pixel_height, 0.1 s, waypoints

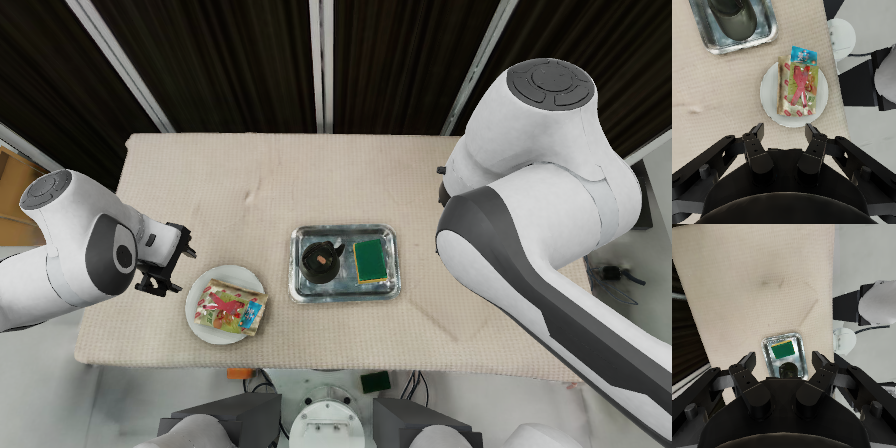R 182 571 223, 0 100 0, -15 0 -99, 85. L -316 741 188, 16 98 -8, -26 -3 -96, 64. Camera 876, 0 93 37, 100 0 0

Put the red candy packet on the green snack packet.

R444225305500500500501 L173267140496502503501
